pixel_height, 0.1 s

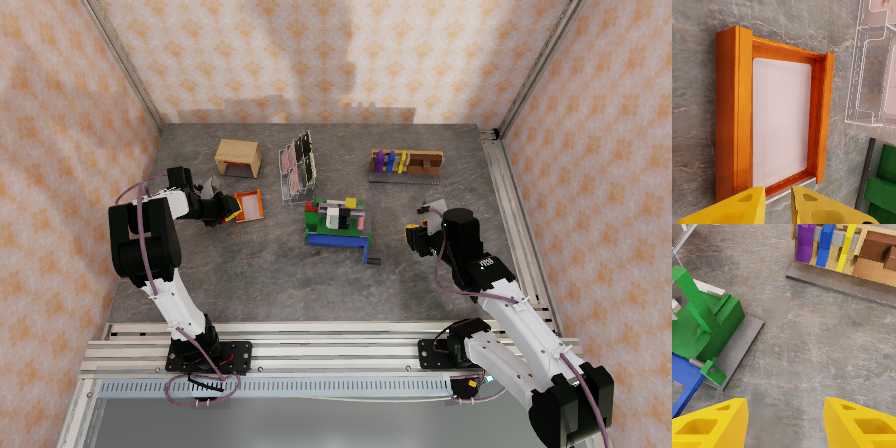R 213 782 438, -29 58 76, 94 1 35, 38. L -280 910 561, 56 71 42, 71 -68 20, 13. Camera 953, 1 87 49, 100 -1 0

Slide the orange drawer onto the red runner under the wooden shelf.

R419226172500500500499 L233203069508501501499
